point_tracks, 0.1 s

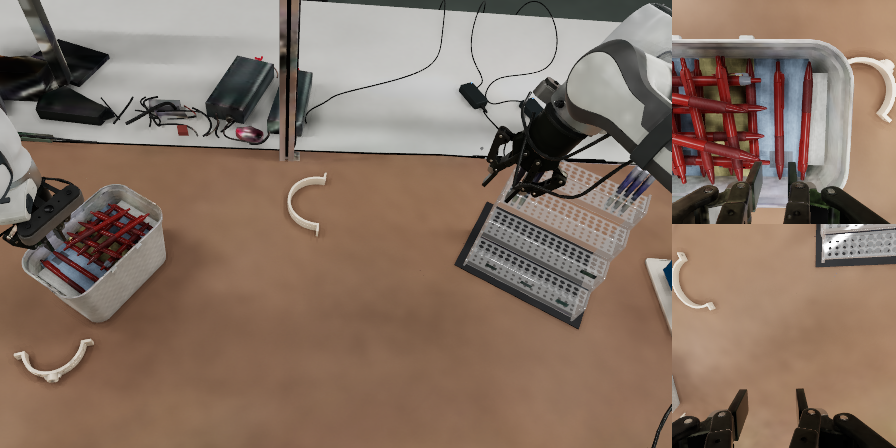R 285 -63 901, -40 58 71, 81 59 -3, 44. L -555 33 1016, -9 58 81, -51 68 -53, 25. Camera 1097, 9 -57 -82
0: (547.0, 140.3, 0.816)
1: (484.5, 177.1, 0.902)
2: (514.4, 198.8, 0.900)
10: (29.8, 203.5, 0.918)
11: (44.5, 248.6, 1.004)
12: (62.8, 232.8, 1.028)

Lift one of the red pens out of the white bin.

0: (546.9, 140.3, 0.816)
1: (484.4, 177.1, 0.902)
2: (514.4, 198.8, 0.900)
10: (45.0, 218.2, 0.929)
11: (58.4, 261.2, 1.015)
12: (76.0, 245.1, 1.039)
